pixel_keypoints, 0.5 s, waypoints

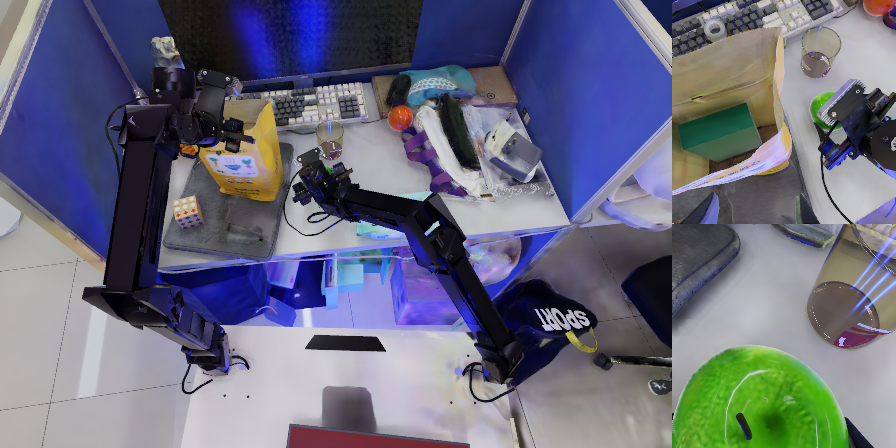R -47 -128 1105, -17 -40 90, 90 -44 -3, 75. L -207 -186 805, 26 -20 94, 93 30 -20, 34. Camera 949, -1 -49 -87

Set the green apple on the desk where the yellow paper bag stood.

R489453505474439504493426505 L362358499410366499383354500
